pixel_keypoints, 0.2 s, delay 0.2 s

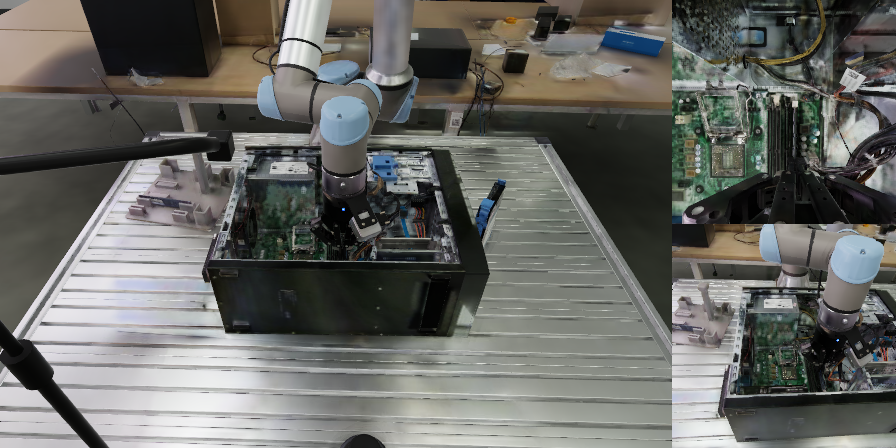R 13 58 893, 0 75 67, 100 1 -1, 3. Camera 688, 0 -75 -67

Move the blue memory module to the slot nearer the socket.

R507464487503534488511534488
